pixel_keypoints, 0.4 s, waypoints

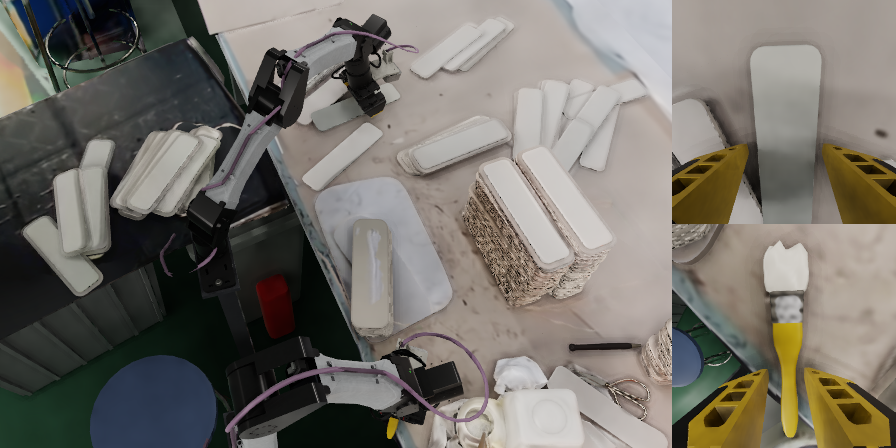R 117 334 1215, 6 30 95, 96 25 -14, 35. L 71 -312 1605, 16 39 91, 49 77 -41, 75. Camera 1225, 0 -52 -85

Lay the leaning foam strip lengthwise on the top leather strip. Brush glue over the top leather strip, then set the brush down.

R564759500550757500575768500 L523274501538335501520299500
